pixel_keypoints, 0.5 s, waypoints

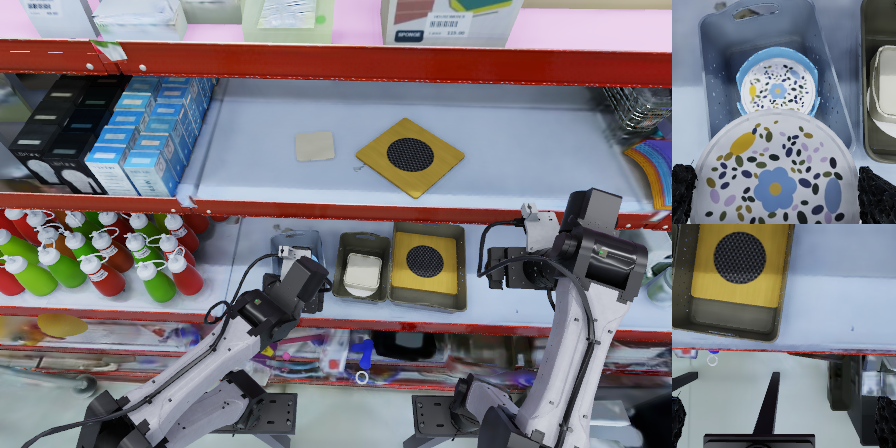R 318 84 694, -1 16 99, 100 3 0, 94. L -85 130 850, 2 -13 99, 100 8 0, 78. Camera 930, 0 -56 -83

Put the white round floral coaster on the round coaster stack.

R715565500 L455616538480588531445586533
